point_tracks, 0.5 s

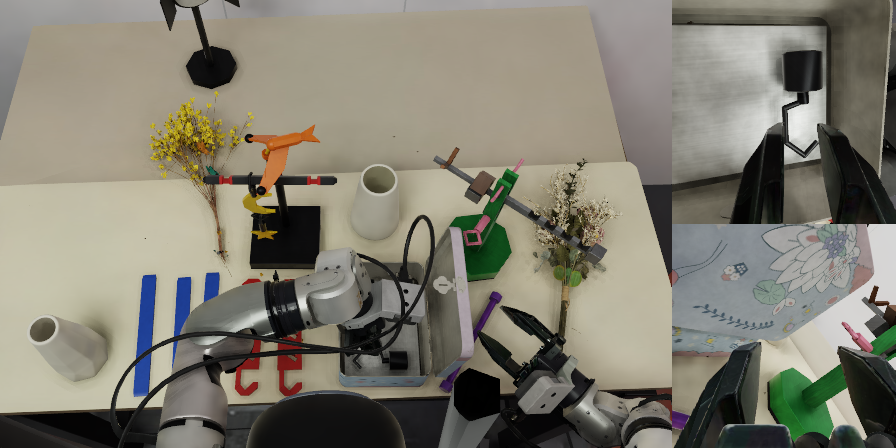R 213 133 774, -70 -63 33, 50 -77 -41, 43. L 55 168 817, 31 65 69, -5 74 -67, 17. Camera 864, -1 -46 -89
0: (571.6, 389.8, 0.735)
1: (481.9, 340.6, 0.787)
2: (510.8, 307.6, 0.761)
10: (350.7, 295.2, 0.734)
11: (375.4, 355.7, 0.804)
12: (375.7, 332.6, 0.829)

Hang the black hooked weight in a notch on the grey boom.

0: (571.6, 389.7, 0.735)
1: (482.0, 340.5, 0.787)
2: (510.7, 307.6, 0.762)
10: (353.7, 300.3, 0.753)
11: (373.7, 358.9, 0.826)
12: (373.6, 336.7, 0.850)
